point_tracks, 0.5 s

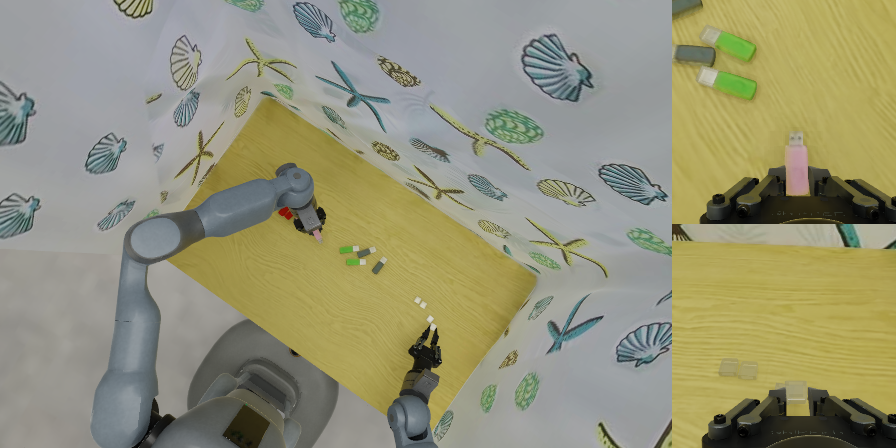R 281 307 1384, 35 -56 75, 87 48 -4, 18. L -59 25 1425, 14 38 91, -90 43 -4, 19. Camera 1451, 0 -11 -99
0: (423.8, 361.1, 1.294)
1: (426.6, 325.9, 1.385)
2: (438.0, 332.3, 1.383)
10: (308.6, 216.6, 1.315)
11: (310.5, 235.3, 1.424)
12: (322.2, 229.7, 1.426)

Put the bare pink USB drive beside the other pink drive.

0: (428.8, 358.5, 1.309)
1: (436.5, 327.1, 1.401)
2: (442.1, 331.0, 1.400)
10: (309.2, 214.3, 1.328)
11: (314.2, 231.9, 1.437)
12: (320.1, 229.0, 1.438)
